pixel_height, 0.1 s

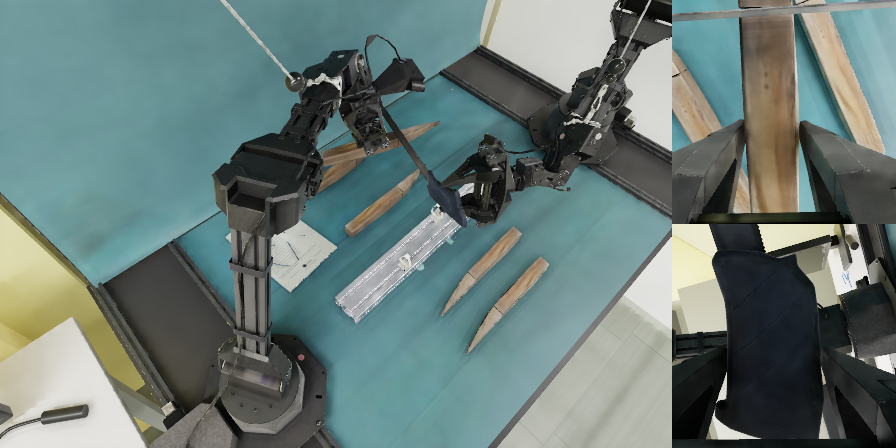R 197 613 476, -97 2 -24, 9 96 -27, 47. L 67 634 624, 26 96 7, 32 -2 -95, 27. Camera 792, 0 83 56, 100 0 0

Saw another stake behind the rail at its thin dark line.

R456206172502495498456 L369144158501500499473
